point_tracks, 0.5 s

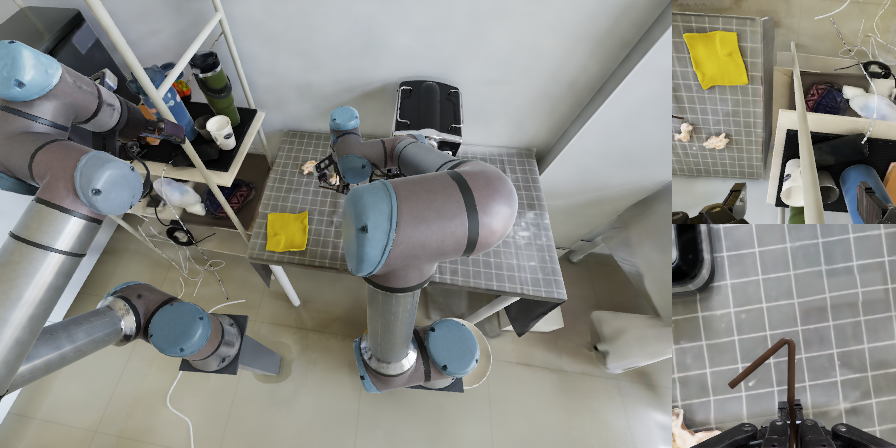R 33 -113 1031, 4 50 87, -29 84 -47, 5. L -394 -196 697, 7 0 100, -100 -5 7, 88. Camera 930, -4 -49 -87
0: (345.4, 167.5, 0.927)
1: (346.8, 187.8, 1.037)
2: (344.7, 193.6, 1.025)
10: (124.7, 121.1, 0.577)
11: (142.5, 138.1, 0.701)
12: (187.2, 139.7, 0.693)

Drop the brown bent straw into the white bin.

0: (375.8, 190.9, 0.850)
1: (374.4, 211.1, 0.958)
2: (371.3, 215.8, 0.950)
